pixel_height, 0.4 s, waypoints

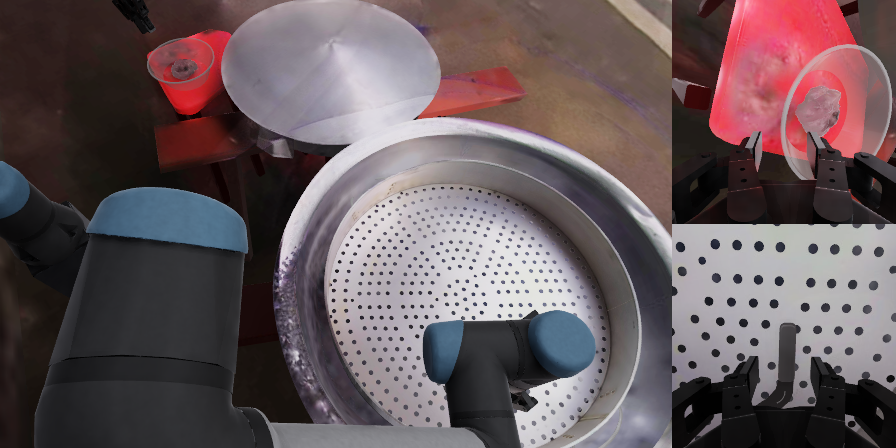R 271 797 118, 0 100 0, 55 0 -84, 43. L -538 759 1052, 38 89 -26, 73 -46 -51, 37. Camera 864, 0 88 48, 100 0 0

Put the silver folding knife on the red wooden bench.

R481383034500501500499 L145027103500500500500
